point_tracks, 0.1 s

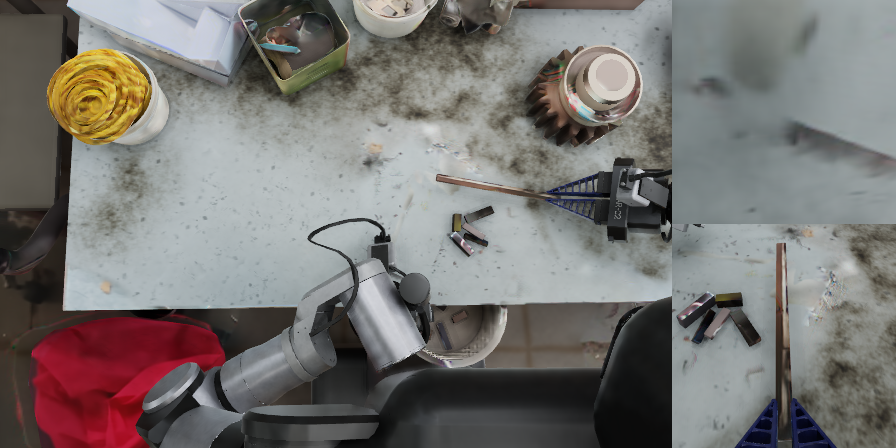R 335 -42 820, -85 -7 52, 16 -98 13, 11. L 104 158 891, 20 15 97, 98 -12 -18, 2. Camera 841, 3 -13 -99
0: (641.9, 200.3, 0.758)
1: (551.5, 206.3, 0.818)
2: (553.6, 187.0, 0.822)
10: (390.5, 319.6, 0.775)
11: (404.2, 317.3, 0.889)
12: (391.2, 318.4, 0.893)

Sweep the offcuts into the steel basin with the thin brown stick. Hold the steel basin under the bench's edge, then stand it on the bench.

0: (633.6, 202.8, 0.777)
1: (546.3, 205.0, 0.838)
2: (547.7, 192.8, 0.841)
10: (390.6, 319.2, 0.775)
11: (403.7, 317.1, 0.890)
12: (391.8, 318.2, 0.893)
